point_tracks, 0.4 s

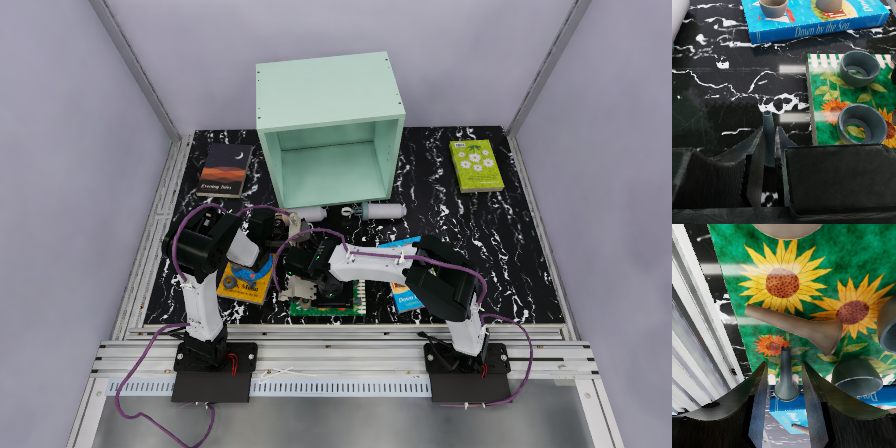R 29 202 950, 5 52 85, 1 -85 52, 27. L -30 81 1021, 99 8 12, 0 85 -53, 9. Camera 957, -2 -51 -86
0: (346.0, 284.2, 0.848)
1: (347.1, 310.3, 0.938)
2: (347.0, 293.0, 0.962)
10: (282.2, 250.0, 1.007)
11: (325.2, 257.6, 1.014)
12: (325.4, 248.3, 1.029)

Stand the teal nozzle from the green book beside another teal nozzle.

0: (345.1, 284.2, 0.851)
1: (345.4, 305.0, 0.949)
2: (345.4, 296.9, 0.960)
10: (281.6, 249.5, 1.009)
11: (324.5, 260.3, 1.010)
12: (324.8, 244.4, 1.036)
